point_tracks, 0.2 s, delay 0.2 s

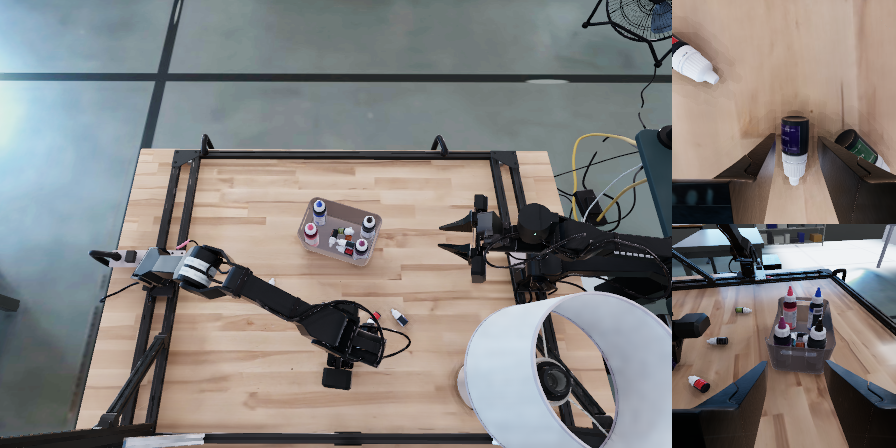R 239 29 884, -93 -2 38, 18 -89 41, 37. L 22 294 945, 17 42 89, -13 90 -41, 27. Camera 1006, 0 -41 -91
0: (502.8, 238.9, 0.839)
1: (443.1, 249.1, 0.873)
2: (445.0, 225.6, 0.896)
10: (337.0, 339.8, 0.838)
11: (344.2, 358.6, 0.935)
12: (346.5, 338.0, 0.954)

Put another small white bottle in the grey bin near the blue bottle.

0: (502.8, 238.8, 0.839)
1: (443.2, 249.2, 0.872)
2: (445.0, 225.5, 0.896)
10: (337.3, 340.2, 0.845)
11: (345.1, 353.9, 0.946)
12: (346.2, 343.3, 0.956)
